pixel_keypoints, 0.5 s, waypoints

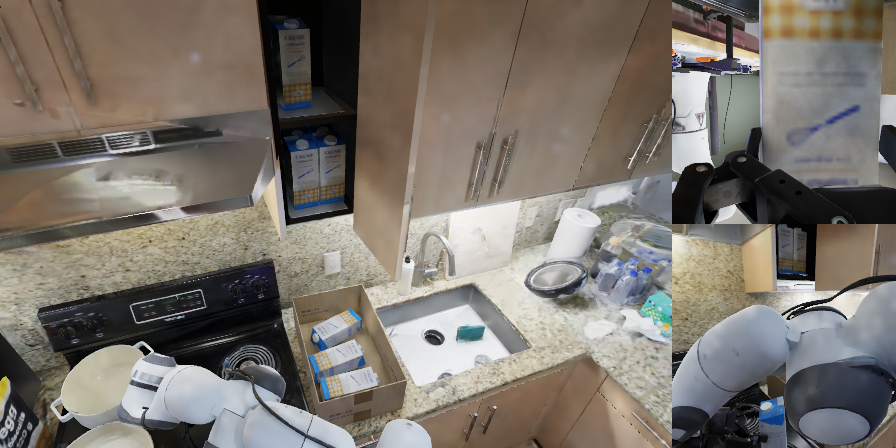R -250 522 1101, 96 29 0, 17 -56 81, 86. Camera 1198, -1 -82 -57

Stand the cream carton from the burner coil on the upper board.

R383754504415795500428744499
